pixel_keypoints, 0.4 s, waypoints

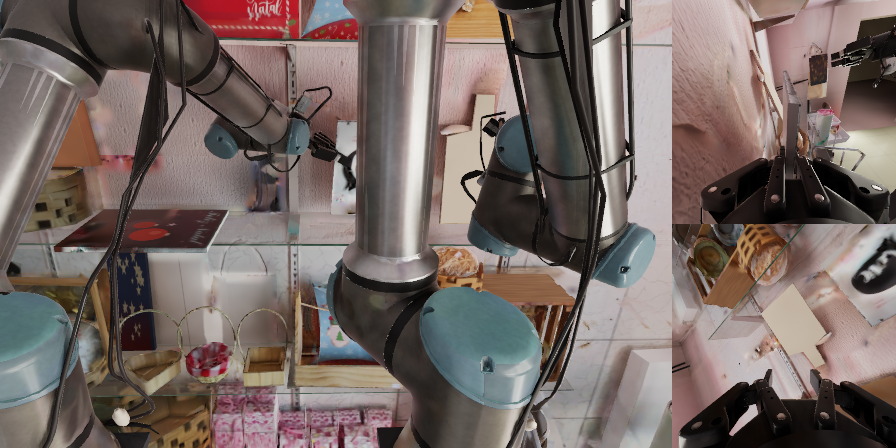R 355 -149 831, 36 -14 92, -75 -63 19, 62. L 21 -159 1049, 85 47 23, -3 48 -87, 13. Camera 418, 2 -93 -38

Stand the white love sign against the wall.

R683385500697404501664369499 L467368508508408513509403503
